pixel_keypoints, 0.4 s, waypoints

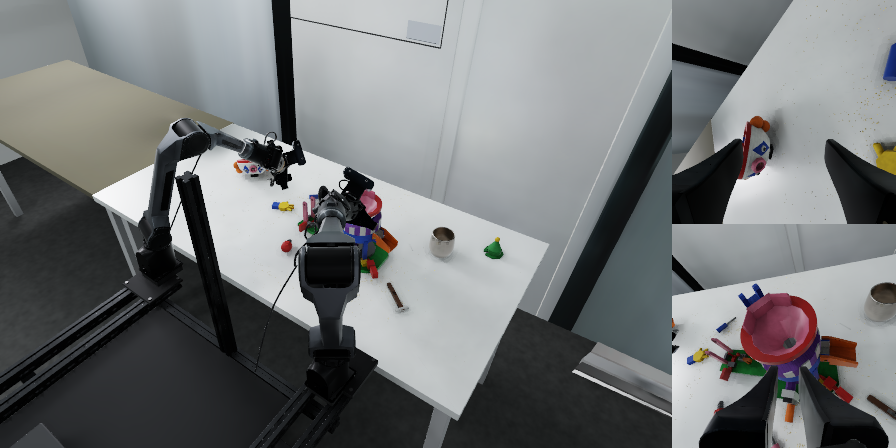R 48 -38 1165, 27 -1 96, 81 54 -22, 16. L -185 -193 1521, 1 -1 100, 32 95 1, 70. Camera 948, 1 -77 -63

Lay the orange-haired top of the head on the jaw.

R507477500512472501525485499 L429418564421431557418397547
